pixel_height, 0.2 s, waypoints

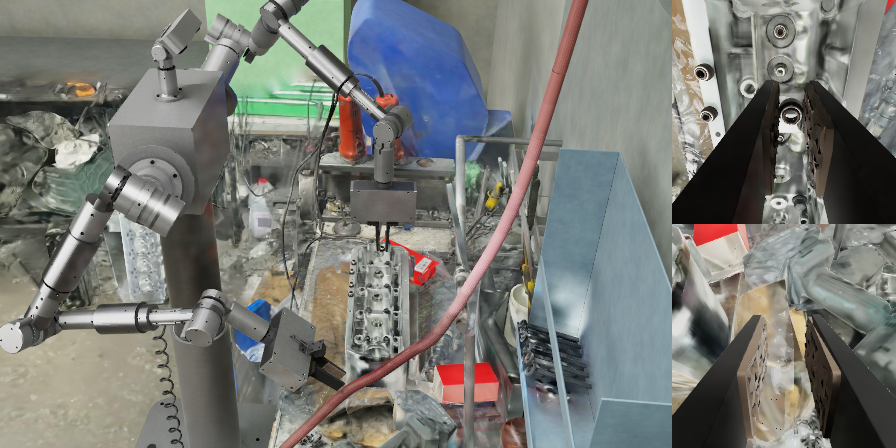R 1 1144 1128, 78 62 -6, -10 2 -99, 19. L 109 1097 1519, 1 100 -2, 100 -1 -5, 12. Camera 1301, 0 56 83, 100 0 0

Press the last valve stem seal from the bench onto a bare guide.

R337378156500500500501 L378269125501500501494
